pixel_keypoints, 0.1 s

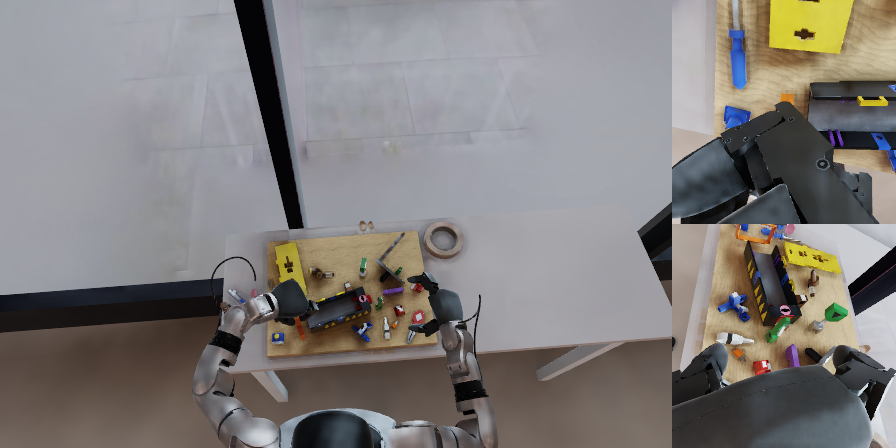R 177 186 1067, -75 6 66, -3 -100 7, 95, tips -17 20 126, -20 128 124, -47 34 57. L -97 233 1109, 7 70 71, 95 -27 17, 11, tips 22 69 118, 26 87 123, 51 33 44. Camera 1173, -2 -49 -87

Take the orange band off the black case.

R620621500 L451606487463647488455651490t500500500i500501500
